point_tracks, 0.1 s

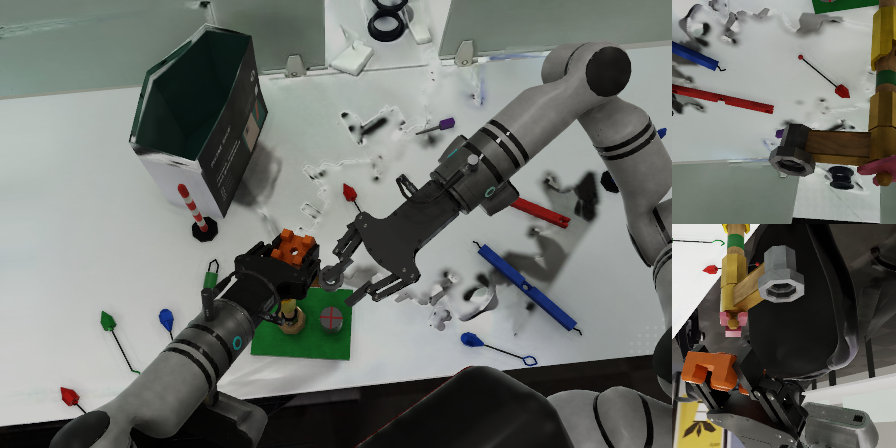R 12 60 632, -75 66 4, 63 73 -27, 28. L -49 33 725, 41 -48 77, -91 -26 32, 40. Camera 1017, 0 -36 -93
0: (436.7, 204.6, 0.627)
1: (333.2, 264.9, 0.639)
2: (363.2, 300.6, 0.625)
10: (239.2, 312.8, 0.632)
11: (271.4, 244.9, 0.734)
12: (316.7, 259.0, 0.715)

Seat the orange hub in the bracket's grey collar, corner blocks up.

0: (436.6, 204.5, 0.627)
1: (332.9, 264.7, 0.639)
2: (363.1, 300.7, 0.625)
10: (254.6, 319.6, 0.635)
11: (303.3, 254.9, 0.728)
12: (318.1, 261.9, 0.723)
